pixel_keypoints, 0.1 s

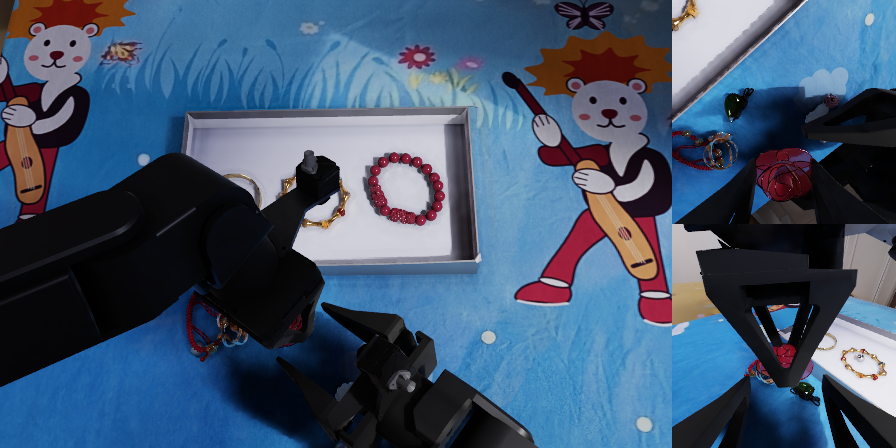R -20 97 609, -77 -48 43, 62 -73 30, 55. L -44 78 611, 29 51 81, 74 42 -53, 41. Camera 681, -5 -43 -90

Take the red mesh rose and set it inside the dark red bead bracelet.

R584788503437718500498608502 L390535500472663502426614498
